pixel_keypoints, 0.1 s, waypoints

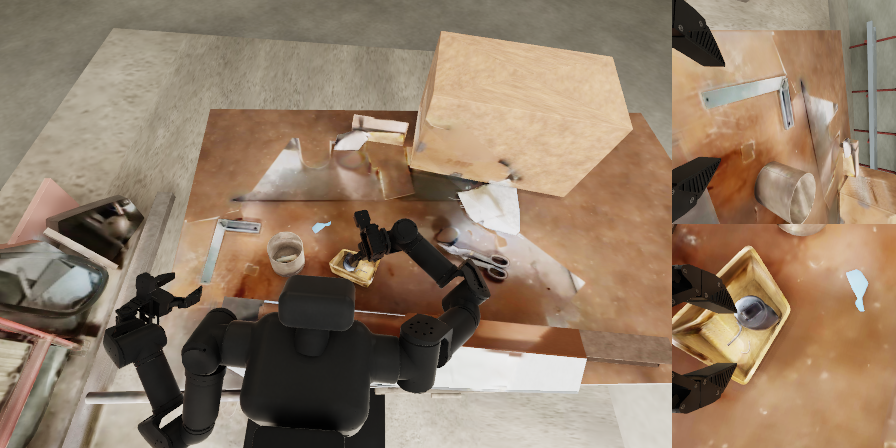R 107 140 1328, -9 38 92, 96 -23 19, 67. L -497 192 1210, 33 -32 89, 91 36 -21, 108. Camera 1297, 2 -51 -86

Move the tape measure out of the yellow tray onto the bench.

R525535515511556514531553507
